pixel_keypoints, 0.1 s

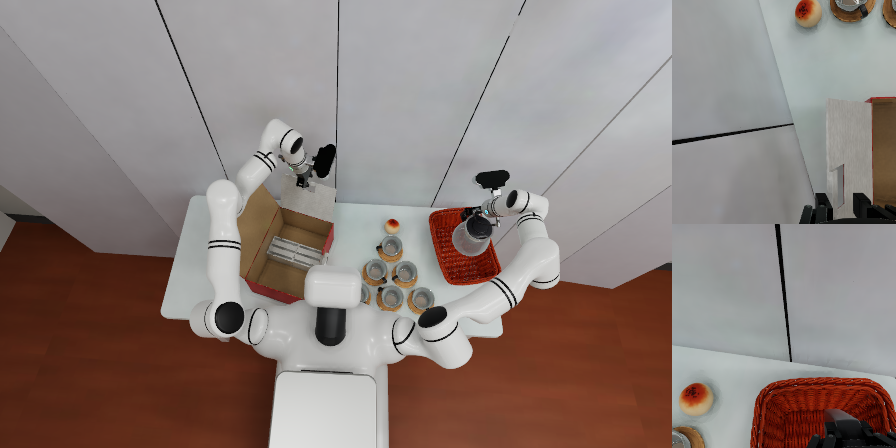R 453 -42 1294, -6 3 100, 99 -13 7, 20. L -92 -145 1255, 9 20 98, -32 93 -16, 26. Camera 1355, 1 -46 -89

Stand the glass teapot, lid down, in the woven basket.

R646486524629489522634488521 L465416506470441506474426505
